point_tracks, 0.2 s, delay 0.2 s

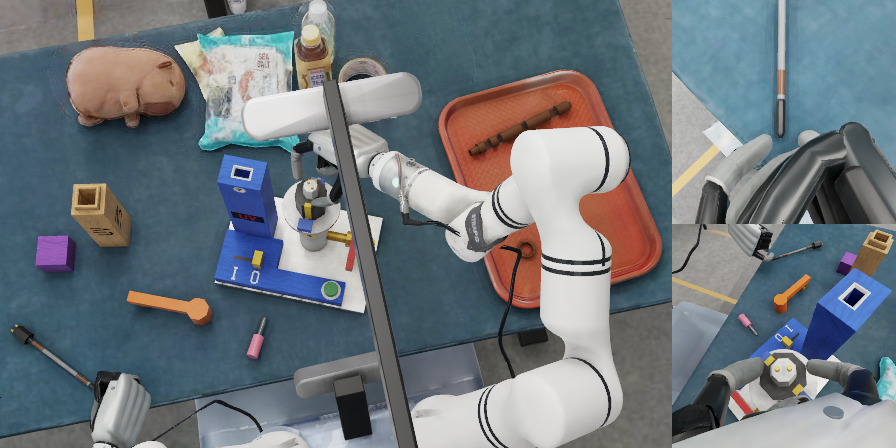R -41 -53 1244, -59 59 56, -54 -80 26, 38, tips 1 93 127, -13 127 152, -14 79 83, -30 81 74, -49 81 77. L -377 278 1362, -44 -2 90, 57 -78 26, 20, tips 3 94 119, 27 115 144, 27 71 84, 38 79 72, 51 86 60. Camera 1417, 0 -32 -95
0: (357.1, 136.8, 1.177)
1: (319.3, 204.2, 1.237)
2: (298.3, 173.4, 1.252)
3: (0.001, 0.093, 0.127)
4: (-0.013, 0.127, 0.152)
5: (-0.014, 0.079, 0.083)
6: (-0.030, 0.081, 0.074)
7: (-0.049, 0.081, 0.077)
10: (119.8, 411.1, 1.254)
11: (112.2, 384.4, 1.367)
12: (96.4, 405.1, 1.356)
13: (0.003, 0.094, 0.119)
14: (0.027, 0.115, 0.144)
15: (0.027, 0.071, 0.084)
16: (0.038, 0.079, 0.072)
17: (0.051, 0.086, 0.060)

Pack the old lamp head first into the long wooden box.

0: (357.2, 136.8, 1.177)
1: (320.6, 206.1, 1.236)
2: (297.0, 171.5, 1.253)
10: (115.9, 409.6, 1.271)
11: (110.2, 381.8, 1.385)
12: (92.2, 405.0, 1.373)
13: (0.003, 0.094, 0.118)
14: (0.027, 0.115, 0.143)
